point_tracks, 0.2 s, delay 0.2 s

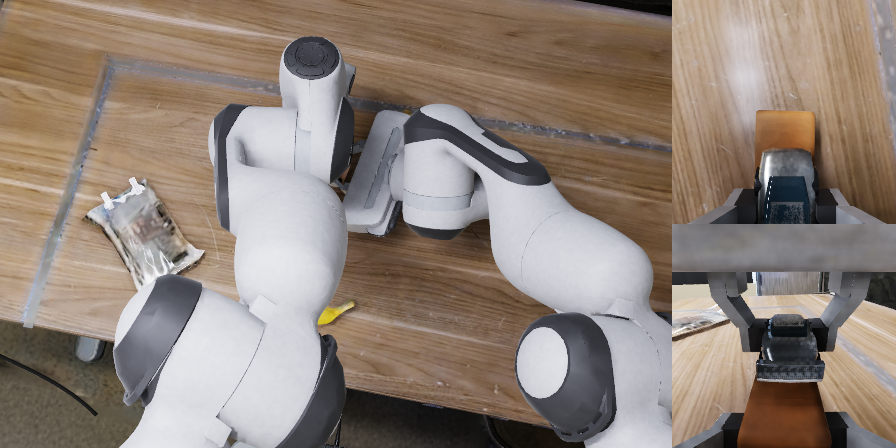R 8 -92 1333, -85 -17 49, 34 -89 29, 39. L -29 -120 1301, 0 30 95, 35 -89 28, 27. Camera 1285, 0 -30 -95
0: (408.8, 176.5, 1.274)
1: (334.8, 182.1, 1.324)
2: (347.5, 149.8, 1.341)
10: (315.3, 113.6, 1.186)
11: (322.8, 133.9, 1.307)
12: (312.0, 160.0, 1.294)

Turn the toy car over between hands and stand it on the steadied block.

0: (409.8, 178.3, 1.278)
1: (340.2, 173.3, 1.334)
2: (344.4, 162.3, 1.340)
10: (315.8, 114.6, 1.194)
11: (320.1, 141.9, 1.311)
12: (315.5, 153.3, 1.305)
